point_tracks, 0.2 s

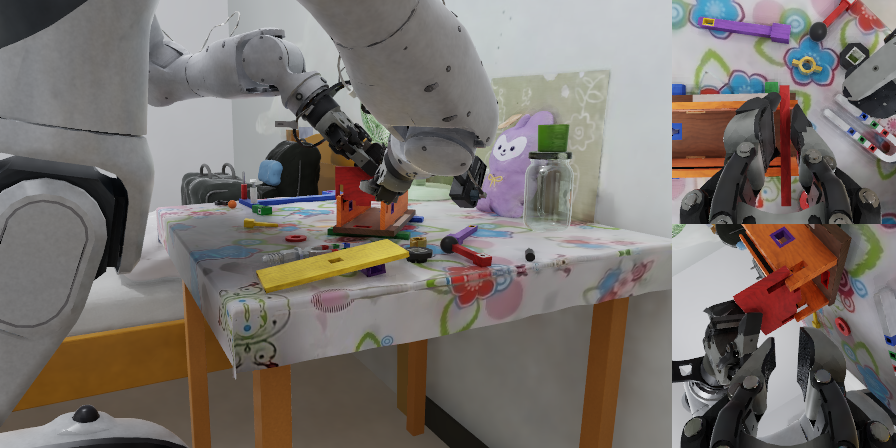R 67 -62 804, -21 19 96, -29 93 -25, 18. L 63 -93 869, 68 73 -8, -32 19 -93, 8. Camera 207, 0 -98 -20
0: (406.4, 158.6, 0.689)
1: (383.2, 171.9, 0.809)
2: (376.6, 194.4, 0.800)
10: (325.0, 115.5, 0.878)
11: (372.3, 168.5, 0.856)
12: (376.5, 166.9, 0.882)

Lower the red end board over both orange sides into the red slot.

0: (406.3, 158.5, 0.689)
1: (383.2, 171.7, 0.809)
2: (376.4, 194.5, 0.800)
10: (325.0, 119.9, 0.880)
11: (372.8, 172.6, 0.861)
12: (375.8, 171.3, 0.879)
